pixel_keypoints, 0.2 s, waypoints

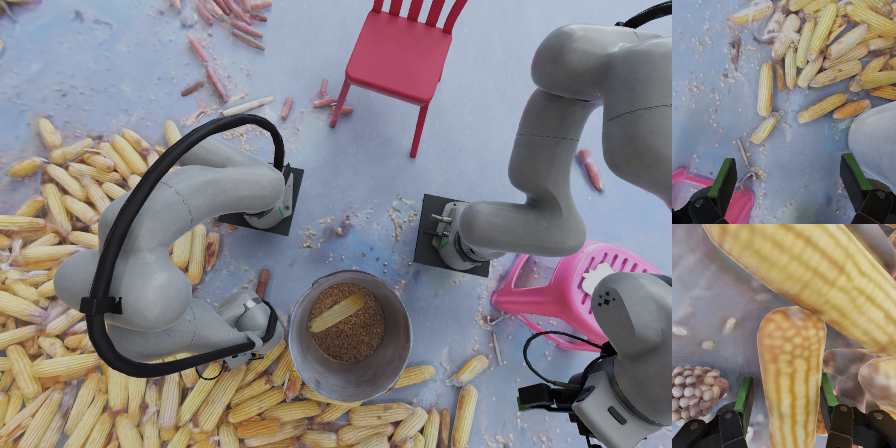R -321 411 1074, -3 44 90, -14 89 -44, 59. L 389 347 583, -10 61 78, -98 -20 3, 91. Camera 1145, 0 -20 -98

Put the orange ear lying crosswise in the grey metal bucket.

R398672500410662498404694502
